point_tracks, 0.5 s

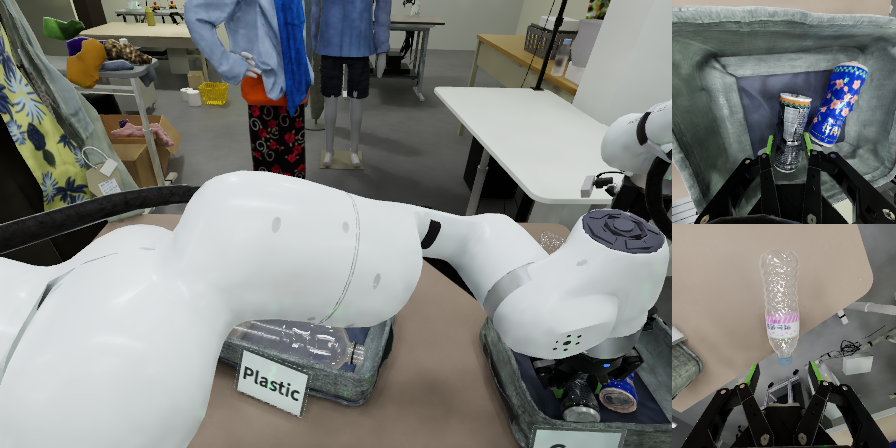R 620 65 844, -3 82 57, 57 -45 69, 83. L 370 252 596, 25 71 65, 97 -19 -17, 47. Camera 580, 2 -82 -57
0: (645.5, 207.0, 0.776)
1: (617.7, 265.9, 0.809)
2: (620.5, 242.2, 0.880)
10: (588.7, 348.0, 0.517)
11: (598.6, 384.5, 0.590)
12: (552.0, 389.5, 0.601)

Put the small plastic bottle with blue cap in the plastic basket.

0: (637.0, 221.0, 0.797)
1: (610.8, 277.5, 0.831)
2: (613.1, 253.9, 0.900)
10: (576.3, 307.7, 0.497)
11: (592.9, 351.1, 0.568)
12: (533.4, 353.6, 0.587)
